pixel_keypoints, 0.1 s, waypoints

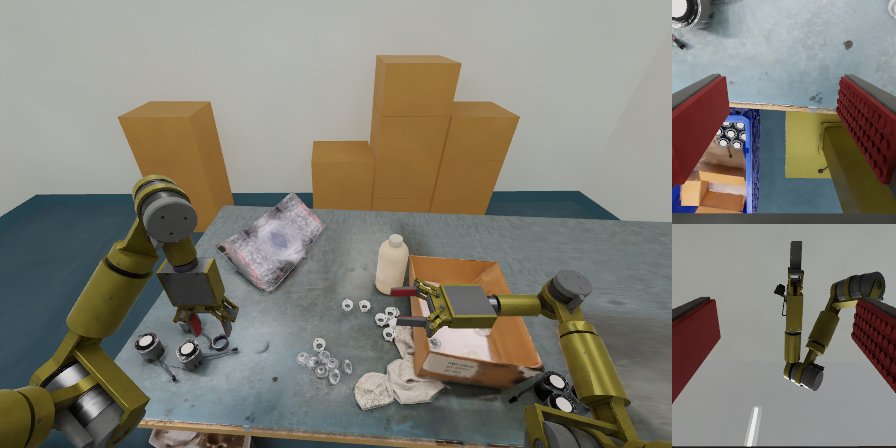R 135 183 648, -100 0 -1, 1 59 -81, 70. L -275 238 650, 0 81 58, 100 -1 1, 60. Base. Head 0 36. Camera 815, 1 -81 -58

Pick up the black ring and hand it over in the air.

R613621500557598504564650496 L362604498398657500359659500 B505500501
